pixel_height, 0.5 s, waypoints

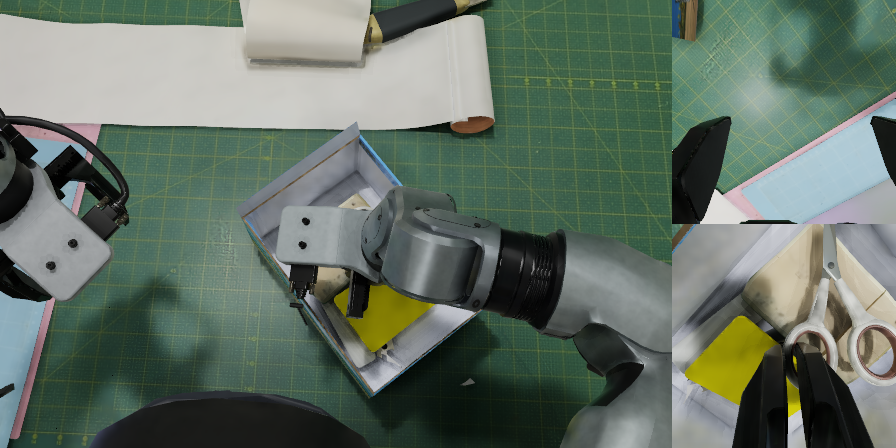R 21 631 142, -23 97 5, 15 -1 99, 5. L -215 543 133, 19 96 -18, -67 -1 -74, 81. Camera 695, 0 96 28, 100 0 0

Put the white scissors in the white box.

R358269062499500499495 L081255152500500499501
